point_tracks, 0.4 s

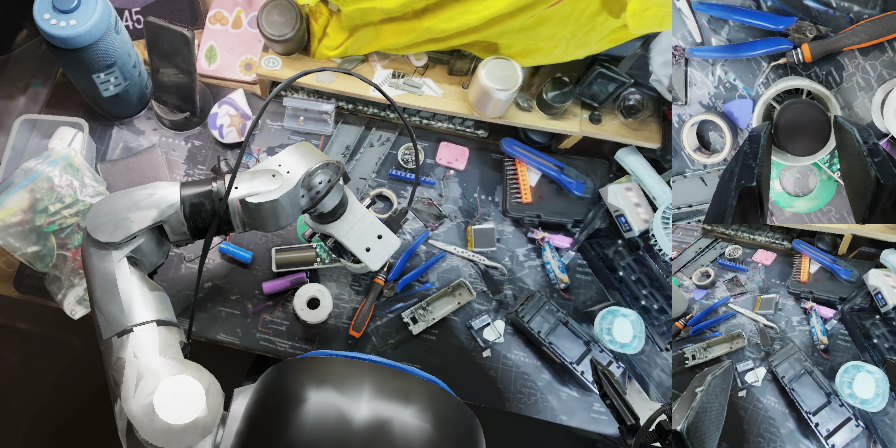R 311 138 516, -17 -62 76, 98 -14 11, 82. L 27 27 671, 33 46 83, -69 72 -13, 31. Camera 737, 0 -26 -96
0: (726.6, 474.5, 0.425)
1: (591.1, 366.3, 0.511)
2: (682.3, 349.2, 0.522)
10: (325.0, 199.4, 0.572)
11: (342.9, 257.9, 0.668)
12: (368.8, 230.4, 0.674)

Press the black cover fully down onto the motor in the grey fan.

0: (726.6, 474.5, 0.425)
1: (591.2, 366.3, 0.511)
2: (682.4, 349.1, 0.521)
10: (323.4, 200.5, 0.577)
11: (349.5, 248.1, 0.677)
12: (359.5, 237.3, 0.679)
